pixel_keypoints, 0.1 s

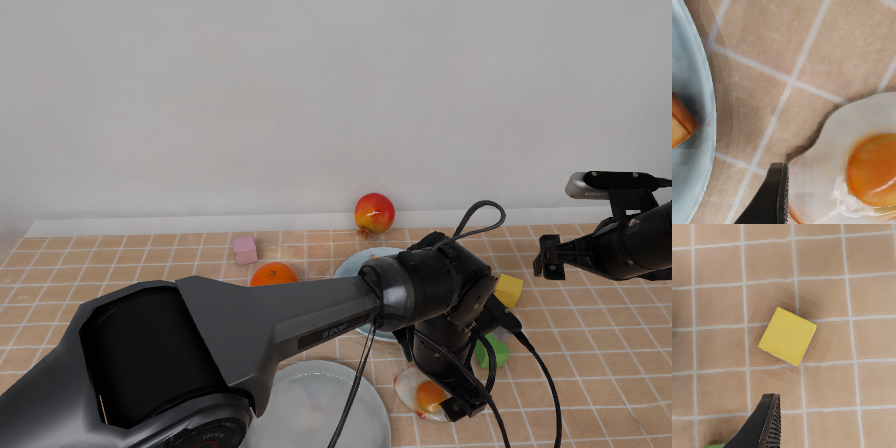R 319 56 543, 0 30 95, 100 1 0, 96. L 127 202 536, 10 71 70, 43 60 -67, 82. Camera 544, 1 -73 -68

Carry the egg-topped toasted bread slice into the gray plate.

R787528522684563515767574514 L571590537602713534556637521
